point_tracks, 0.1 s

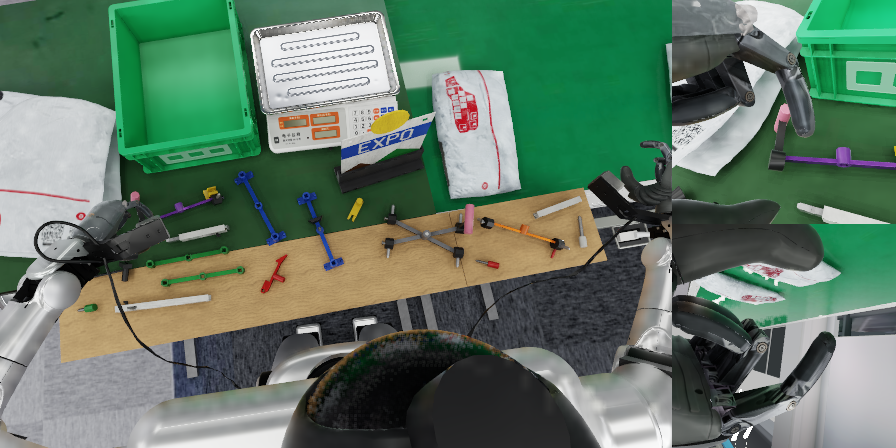R 602 -133 827, -1 -49 87, 39 -81 -44, 41, tips 70 131 113, 69 153 133, 26 100 80, 23 99 84, 8 124 87. L -382 7 843, 35 10 93, 13 98 -16, 41, tips 42 -127 120, 24 -145 149, -11 -109 87, -17 -111 85, -26 -133 88. Camera 1008, 0 -22 -98
0: (680.4, 181.7, 0.722)
1: (625.3, 171.1, 0.841)
2: (647.1, 144.1, 0.813)
3: (0.070, 0.131, 0.113)
4: (0.069, 0.153, 0.133)
5: (0.026, 0.100, 0.080)
6: (0.023, 0.099, 0.084)
7: (0.008, 0.124, 0.087)
10: (96.8, 221.0, 0.731)
11: (149.9, 242.1, 0.838)
12: (148.1, 213.1, 0.848)
13: (0.042, -0.127, 0.120)
14: (0.024, -0.145, 0.149)
15: (-0.011, -0.109, 0.087)
16: (-0.017, -0.111, 0.085)
17: (-0.026, -0.133, 0.088)

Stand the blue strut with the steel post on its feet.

0: (680.4, 181.5, 0.722)
1: (625.6, 170.7, 0.840)
2: (646.8, 144.4, 0.813)
10: (139.1, 226.2, 0.751)
11: (184.3, 248.1, 0.857)
12: (184.8, 220.3, 0.867)
